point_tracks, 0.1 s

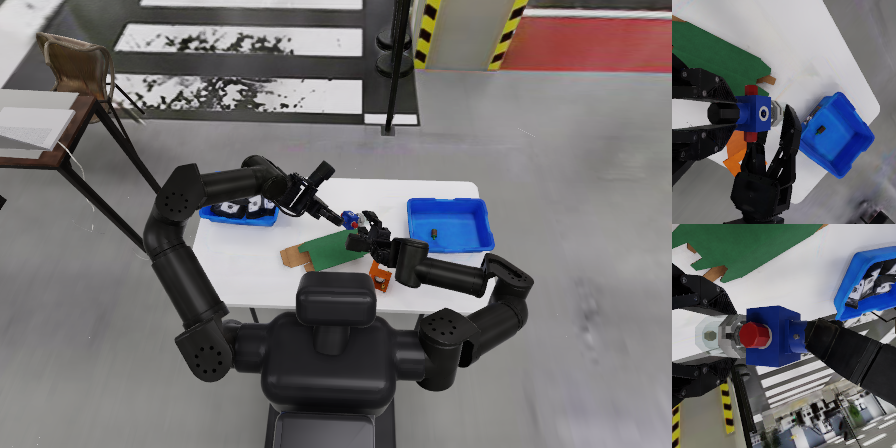R 96 -17 1282, -28 -49 82, 30 -86 -41, 44. L 7 -13 1201, 56 33 76, 56 51 -65, 25. Camera 1323, -1 -50 -86
0: (376.1, 237.0, 1.183)
1: (360.4, 227.1, 1.295)
2: (366.4, 211.4, 1.269)
10: (316.0, 206.6, 1.111)
11: (341.9, 223.4, 1.187)
12: (334.2, 216.5, 1.216)

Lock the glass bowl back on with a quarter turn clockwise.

0: (374.6, 237.1, 1.178)
1: (361.0, 221.8, 1.281)
2: (362.8, 216.8, 1.273)
10: (315.9, 206.6, 1.111)
11: (339.7, 221.5, 1.195)
12: (336.3, 218.4, 1.208)
